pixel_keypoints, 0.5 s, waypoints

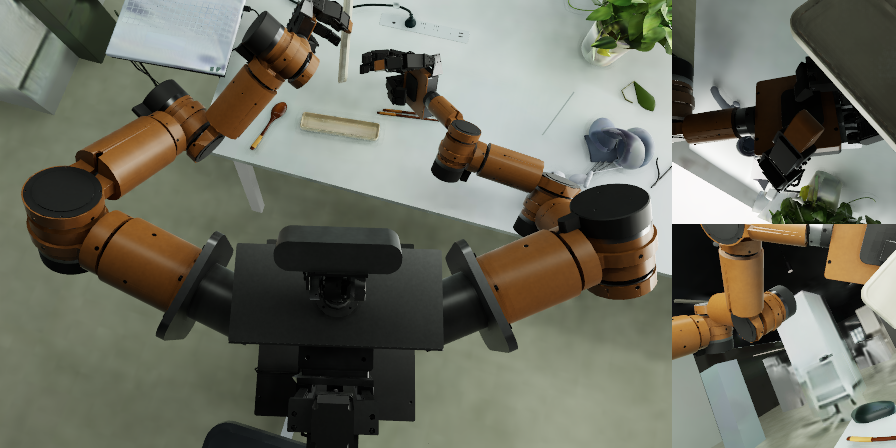R 100 -416 1202, -95 2 -32, 32 13 -94, 88, tips -93 -66 155, -131 -157 151, -107 -177 149, -38 -91 42, -19 -109 35. L 17 -499 1159, 93 4 37, -36 -10 93, 49, tips -92 71 151, -115 138 149, -78 140 148, -37 90 42, -19 109 34. Camera 1248, -1 -24 -97

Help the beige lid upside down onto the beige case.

R559273489512267481526255487t500500500i500500500m500500500r500500500l500500500 L462198500502217497511207503t500500500i500500500m500500500r500500500l500500500
